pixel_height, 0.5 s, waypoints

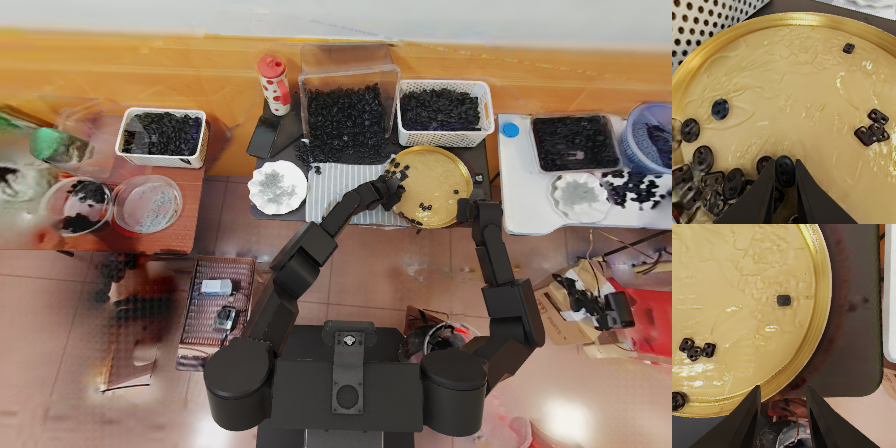R 415 1127 441, 1 91 42, 100 1 -4, 34. L 232 1181 527, 72 58 39, 48 0 -88, 15. Camera 1208, 2 95 33, 100 -2 0

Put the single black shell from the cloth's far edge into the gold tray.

R465209081500500500502 L402190028500500500535
